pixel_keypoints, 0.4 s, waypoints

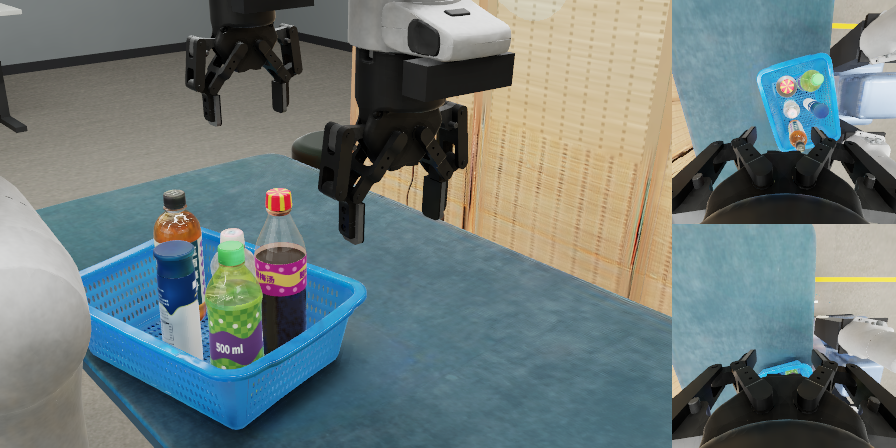R 51 -2 666, -1 92 40, -80 23 -55, 85. L -107 -135 917, 0 91 41, -79 26 -56, 85. Camera 569, 0 -92 -40

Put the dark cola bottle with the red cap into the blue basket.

R564297500603477501509519498 L404178497370341494444322495
